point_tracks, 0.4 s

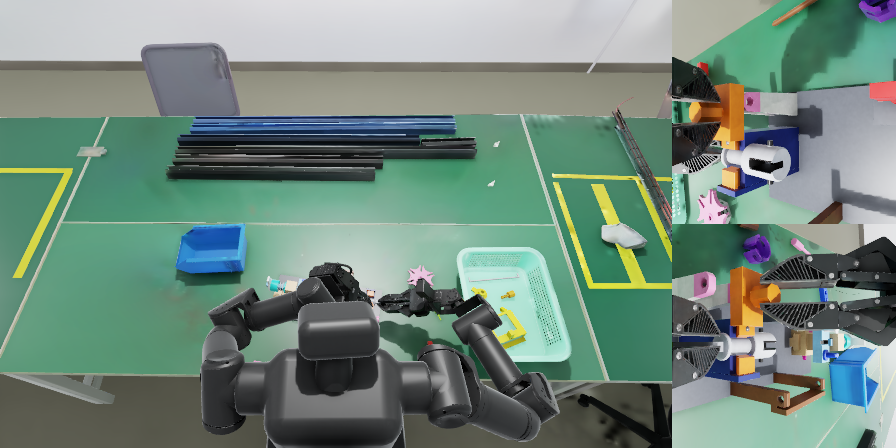R 155 262 1349, -85 14 50, 18 -83 53, 10. L 100 271 1289, 52 53 67, 18 -83 52, 20. Camera 1384, -1 -54 -84
0: (416.5, 300.8, 1.288)
1: (381.8, 306.6, 1.341)
2: (382.8, 298.2, 1.357)
10: (348.4, 293.3, 1.209)
11: (368.0, 303.0, 1.300)
12: (366.3, 314.8, 1.279)

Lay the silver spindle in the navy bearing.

0: (416.5, 300.8, 1.288)
1: (382.0, 305.2, 1.344)
2: (382.7, 299.6, 1.354)
10: (348.4, 290.7, 1.214)
11: (367.5, 303.2, 1.300)
12: (366.7, 309.1, 1.289)
